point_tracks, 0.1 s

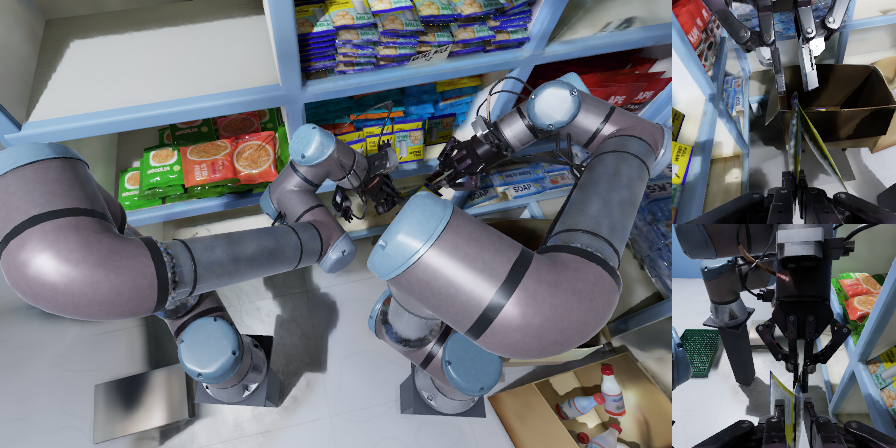R 217 -93 889, -70 47 53, -21 -85 47, 20. L 142 -61 943, 62 27 73, 7 92 -40, 7. Camera 1346, 0 -49 -87
0: (483.0, 151.1, 0.826)
1: (437.2, 189.3, 0.880)
2: (431.3, 174.9, 0.899)
10: (367.8, 180.2, 0.854)
11: (397.7, 203.1, 0.937)
12: (396.1, 192.8, 0.948)

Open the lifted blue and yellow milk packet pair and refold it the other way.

0: (484.5, 150.3, 0.824)
1: (438.6, 188.7, 0.878)
2: (432.6, 174.1, 0.897)
10: (366.2, 181.6, 0.857)
11: (396.0, 202.9, 0.941)
12: (394.6, 195.3, 0.950)
